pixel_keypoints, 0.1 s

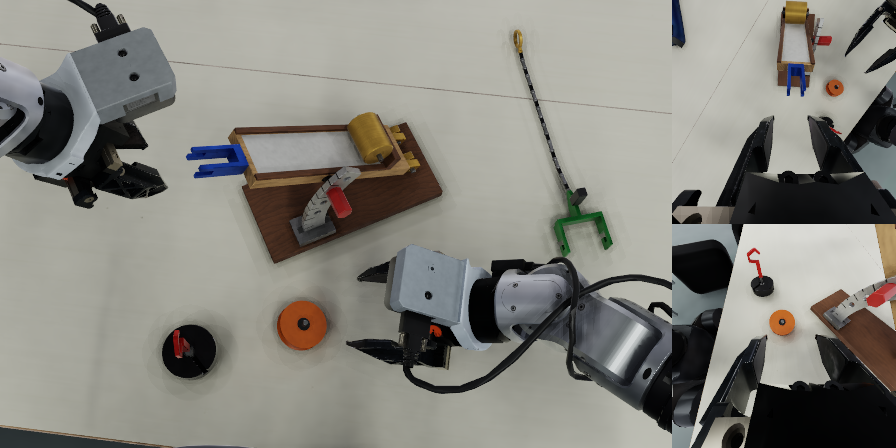R 25 75 631, -81 7 58, 17 -92 35, 54. L -145 -46 558, 38 16 91, 46 82 -34, 36. Camera 681, 0 -35 -94

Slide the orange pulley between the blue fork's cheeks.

R610618509489705515500576520 L124452532286510494263411497
